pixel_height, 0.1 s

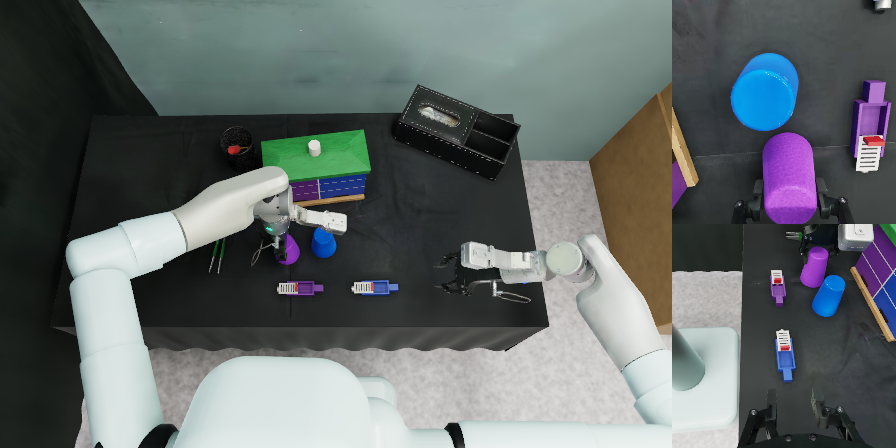R 212 987 280, -76 65 10, 7 -7 99, 33. L -132 1106 391, 0 100 0, 1 0 -100, 49. Camera 1177, -1 93 37, 100 1 0

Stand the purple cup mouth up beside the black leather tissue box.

R423276190500501521501 L283241091500500500456
